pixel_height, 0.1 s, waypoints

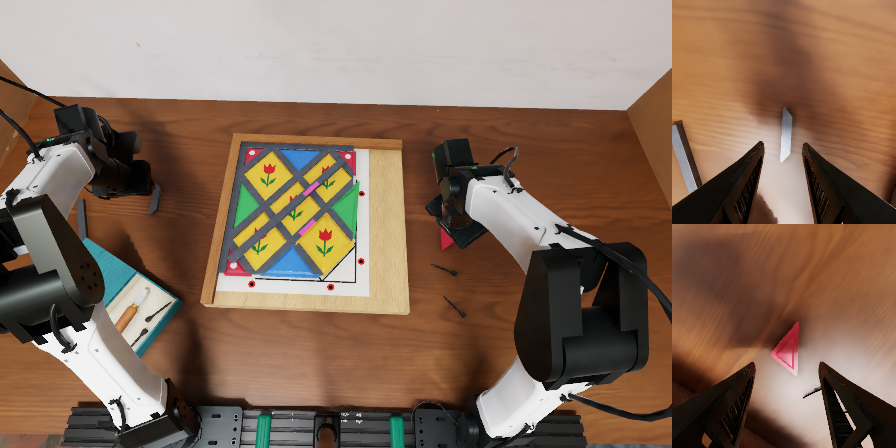R 261 688 329, 28 94 19, 56 0 -83, 64. L -408 685 417, -4 93 36, 100 0 10, 38. Camera 751, 1 90 43, 100 -2 0

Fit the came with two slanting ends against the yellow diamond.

R456226062500500500501 L144187063498501500501
